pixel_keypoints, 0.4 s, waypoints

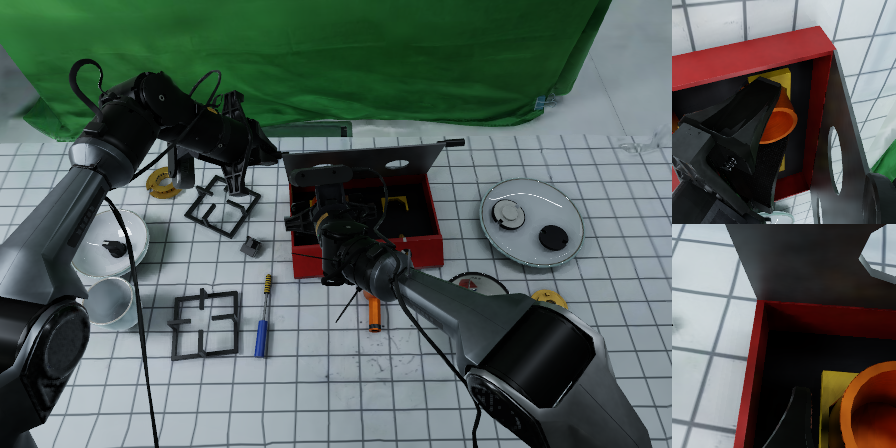R -19 -33 749, -13 -30 94, 98 -15 9, 65. L -105 -104 652, 47 10 87, -8 -98 16, 12. Camera 676, 0 -49 -87

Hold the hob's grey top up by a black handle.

R501508403464480418519468419 L373363500431388498432407501
